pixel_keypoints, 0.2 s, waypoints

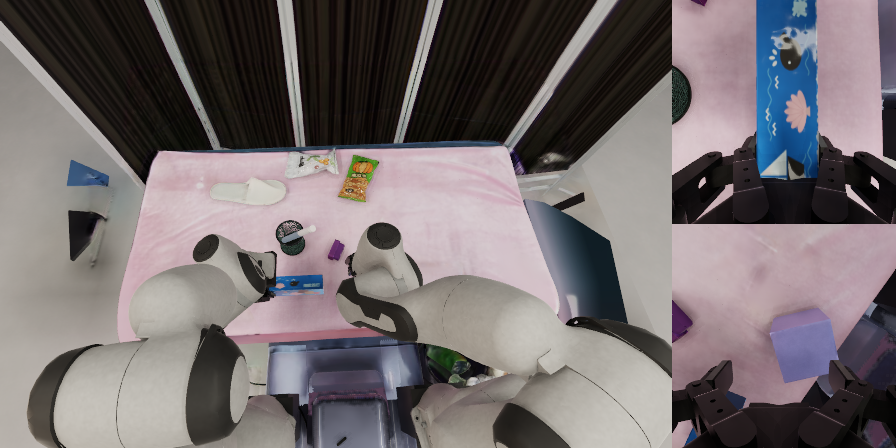R 69 178 985, -9 47 88, 52 77 -37, 85. L -196 187 1034, 27 41 87, 4 90 -44, 41. Camera 1087, 0 -44 -90

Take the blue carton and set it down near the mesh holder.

R531587499514586499540626504 L420583533438604538438593521
